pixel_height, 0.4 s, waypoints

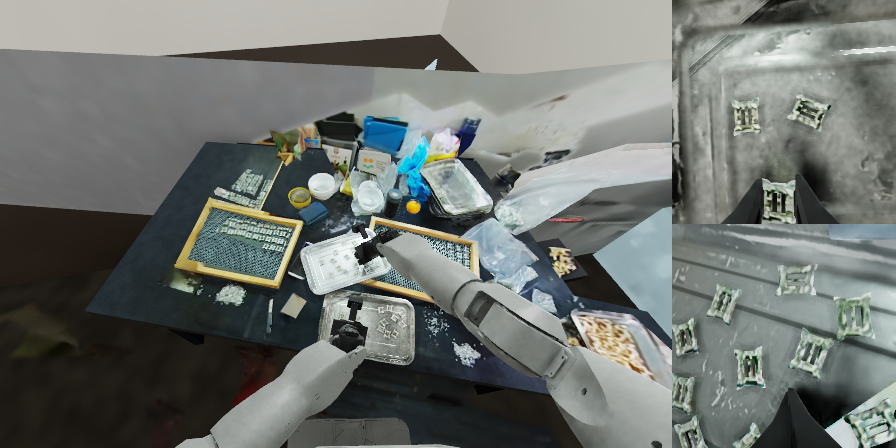R 83 904 516, -45 86 26, 78 23 58, 0. L 44 901 252, 4 89 46, 98 7 -20, 18. Base. Camera 943, 1 81 59, 100 -1 0

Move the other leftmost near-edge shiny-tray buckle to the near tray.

R357256036498500498500 L347326031501499500487 B500500500
